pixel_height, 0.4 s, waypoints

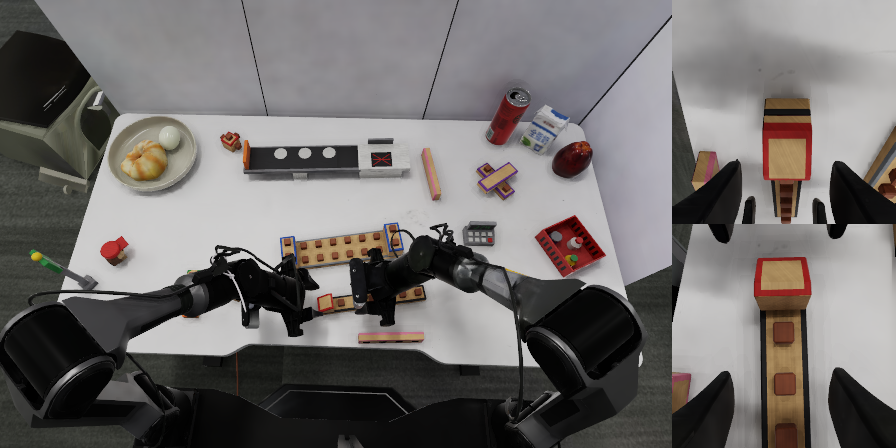R 38 805 211, -50 87 -6, -13 0 99, 48. L -52 789 200, 49 87 7, -13 0 99, 45. Camera 859, -1 91 42, 100 1 0

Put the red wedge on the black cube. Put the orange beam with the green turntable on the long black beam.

R358297049499500500499 L316301065500501500501
